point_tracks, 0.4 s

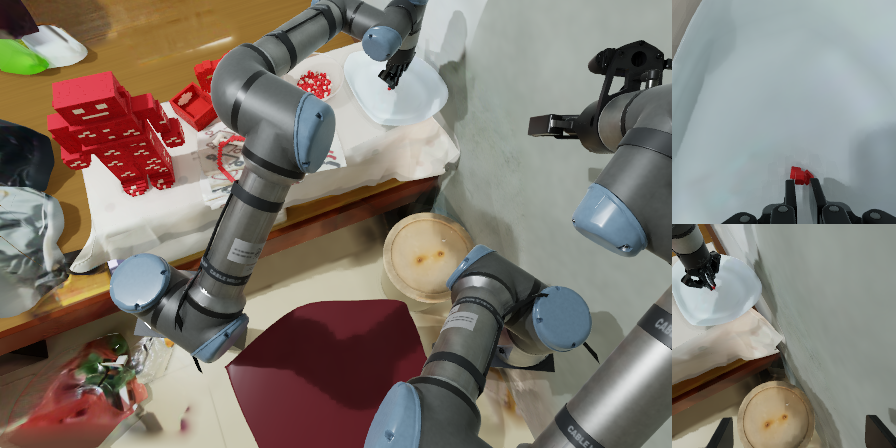R 372 -151 716, 2 -14 99, 100 9 -1, 88. L 163 -401 1239, -1 36 93, 68 -68 27, 13. Camera 1039, 2 -37 -93
0: (605.2, 126.4, 0.598)
1: (529.5, 129.3, 0.717)
2: (595.0, 134.9, 0.716)
10: (399.6, 52.4, 1.127)
11: (396.9, 79.6, 1.244)
12: (389.4, 86.5, 1.235)

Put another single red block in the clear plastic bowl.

10: (398.7, 55.1, 1.136)
11: (396.0, 82.0, 1.253)
12: (388.6, 88.9, 1.244)
